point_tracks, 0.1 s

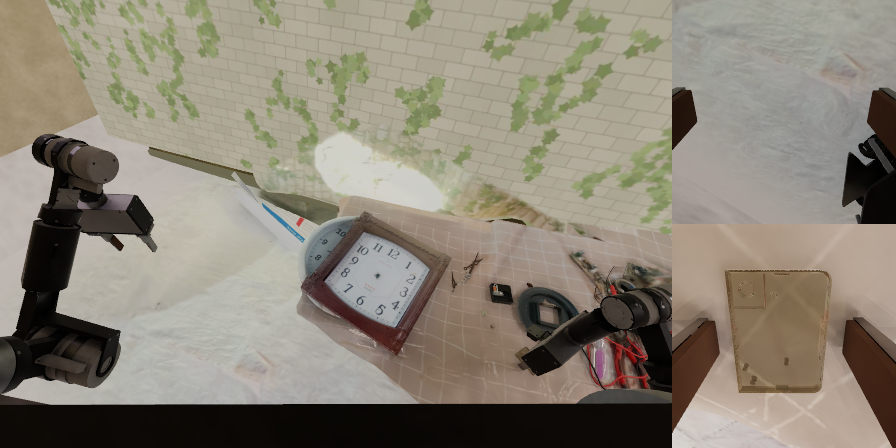R 462 318 754, -1 60 80, 86 -41 31, 51. L -482 54 771, -3 60 80, 100 4 1, 74. Base. Camera 807, 1 -60 -80
0: (561.0, 343.5, 0.658)
1: (521.7, 367.0, 0.743)
2: (541.9, 350.6, 0.765)
10: (109.2, 215.1, 0.676)
11: (155.6, 246.9, 0.772)
12: (116.5, 245.5, 0.771)
base: (0.000, 0.000, 0.000)

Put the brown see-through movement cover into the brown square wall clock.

0: (560.5, 343.8, 0.660)
1: (522.2, 366.5, 0.746)
2: (540.7, 351.4, 0.767)
10: (109.3, 215.1, 0.676)
11: (155.6, 246.9, 0.772)
12: (116.5, 245.5, 0.771)
